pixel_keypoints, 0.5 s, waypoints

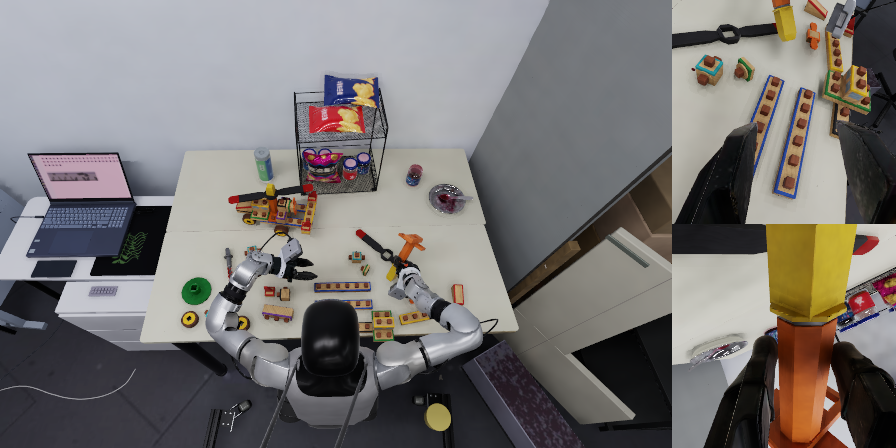R 213 119 1167, -7 -38 92, -90 -38 -22, 28. L -71 136 1070, 87 17 47, 27 63 -73, 45. Camera 1169, 2 -53 -85

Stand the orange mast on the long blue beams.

R562586476551556473548549473 L438561500479583497474555503
